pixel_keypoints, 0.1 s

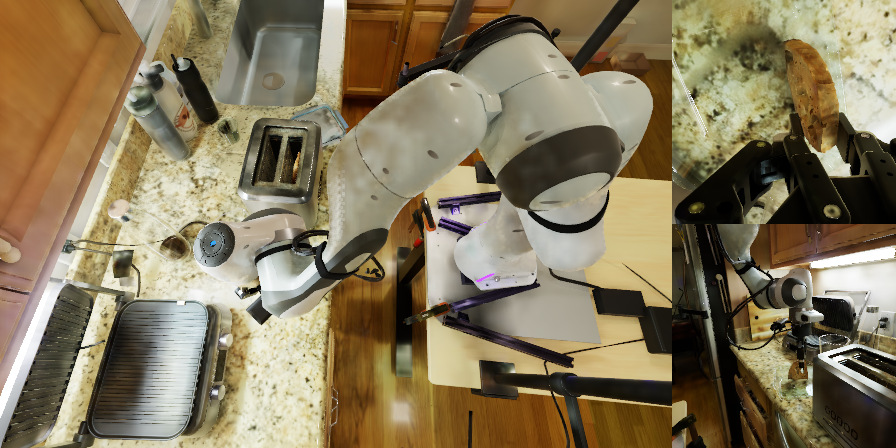R -167 141 796, 5 33 94, -71 68 -20, 28. Camera 859, 0 -40 -91

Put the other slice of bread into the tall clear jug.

R426567501446570501429595498
